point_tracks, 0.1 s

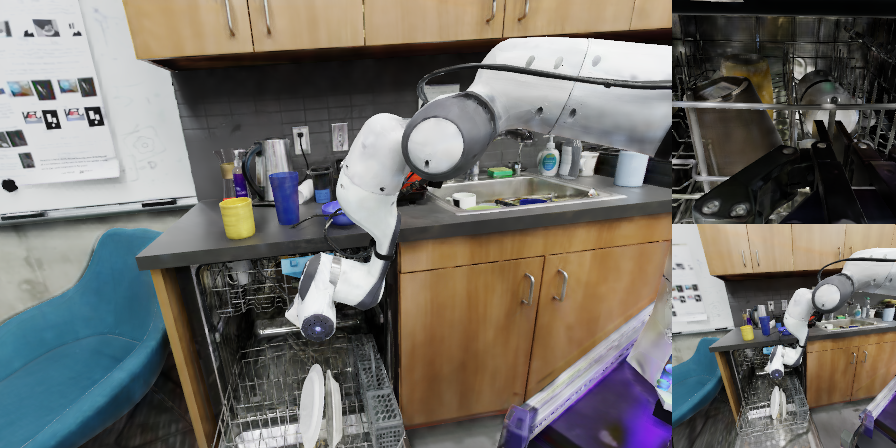R -69 151 992, -9 -18 98, 99 -10 8, 9. Camera 306, -7 -95 -32
0: (314.6, 287.5, 0.875)
1: (308.8, 273.6, 0.991)
2: (318.2, 272.5, 0.993)

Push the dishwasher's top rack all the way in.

0: (313.8, 288.8, 0.869)
1: (301.5, 275.7, 0.984)
2: (324.1, 273.1, 0.989)
